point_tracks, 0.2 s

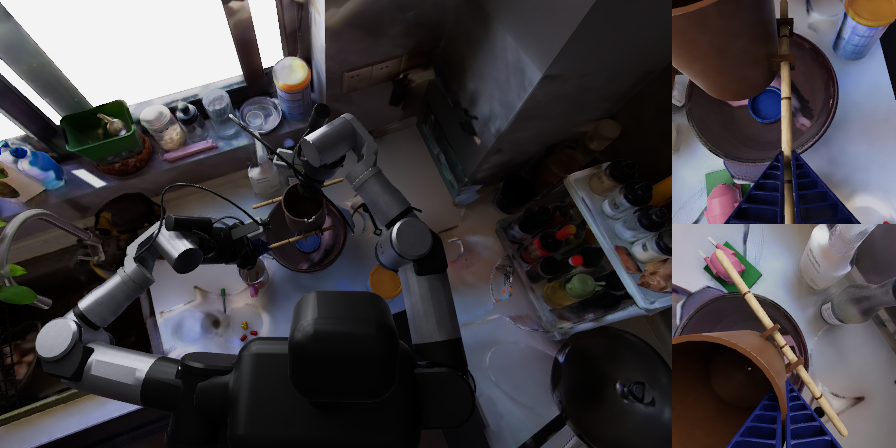R -77 -100 1113, -33 25 91, 25 -91 34, 5. L -180 62 1106, 62 4 79, 34 88 -32, 9. Camera 1263, 2 -34 -94
0: (320.2, 170.1, 1.004)
1: (305.9, 190.9, 1.109)
2: (308.5, 182.6, 1.117)
10: (231.8, 247.1, 1.012)
11: (270.0, 252.0, 1.102)
12: (266.8, 242.2, 1.111)

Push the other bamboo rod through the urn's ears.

0: (320.1, 170.1, 1.004)
1: (306.1, 190.0, 1.109)
2: (308.1, 183.5, 1.116)
10: (245.6, 243.2, 1.015)
11: (282.2, 247.0, 1.106)
12: (280.0, 240.2, 1.112)
